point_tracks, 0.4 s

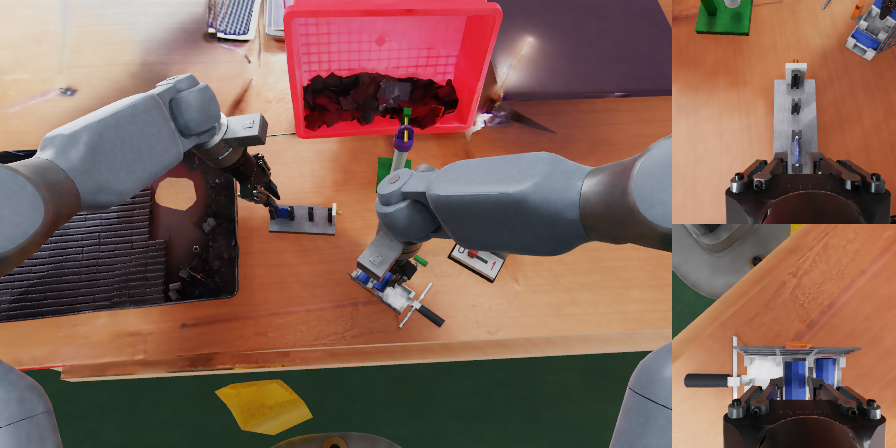R 94 109 892, -3 46 89, -79 -55 26, 26. L -121 -45 926, 33 42 84, -5 90 -43, 22. Camera 901, 1 -43 -90
0: (392.7, 255.9, 0.785)
1: (394.0, 287.1, 0.886)
2: (374.6, 273.2, 0.898)
10: (246.6, 171.1, 0.825)
11: (275.1, 211.0, 0.918)
12: (277.3, 192.9, 0.935)

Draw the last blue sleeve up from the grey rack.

0: (392.0, 258.5, 0.799)
1: (387.8, 285.0, 0.904)
2: (379.6, 279.0, 0.909)
10: (254.2, 180.0, 0.851)
11: (281.1, 218.3, 0.943)
12: (283.2, 200.1, 0.961)
